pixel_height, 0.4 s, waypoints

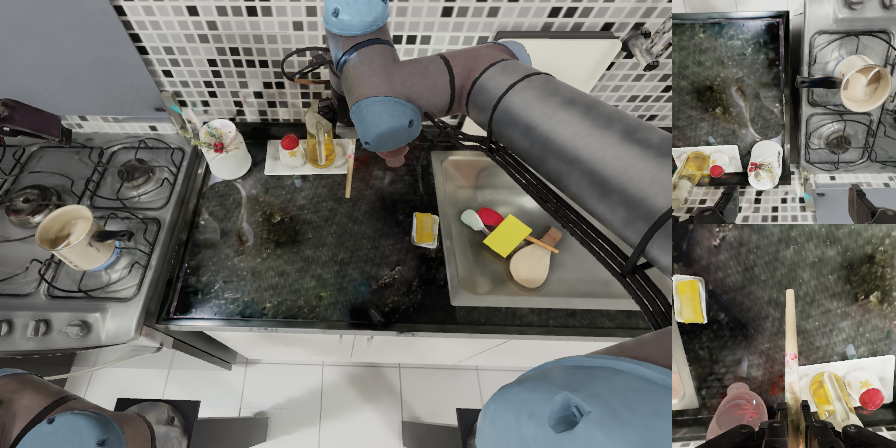R 28 517 505, 3 95 31, -99 -1 12, 12. L -405 341 323, 2 89 45, -100 -1 5, 88. Camera 944, -1 88 48, 100 1 0

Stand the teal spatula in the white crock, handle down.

R255094486528452503488
